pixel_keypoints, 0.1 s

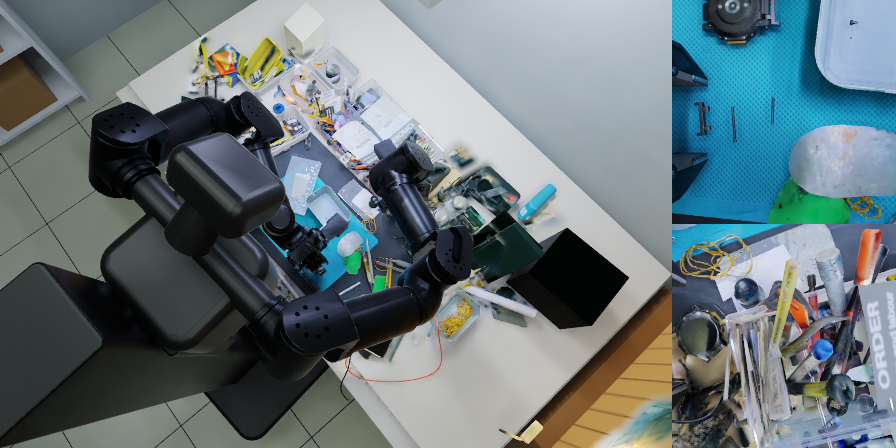R 172 -59 1226, 0 29 96, 90 -41 12, 71. L -70 116 1239, 1 29 96, 70 68 -22, 53. Camera 1234, 0 -29 -96

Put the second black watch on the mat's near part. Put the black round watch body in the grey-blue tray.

R566446500547478500573461500 L473544491486573491466544493
